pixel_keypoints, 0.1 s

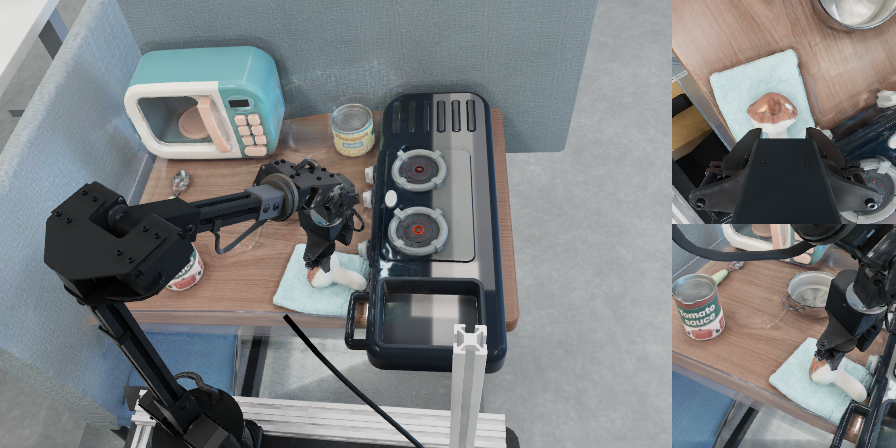R -5 33 819, 4 47 88, 56 -74 37, 38. Camera 744, -13 -60 -79

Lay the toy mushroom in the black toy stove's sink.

R498480496491569498513522496
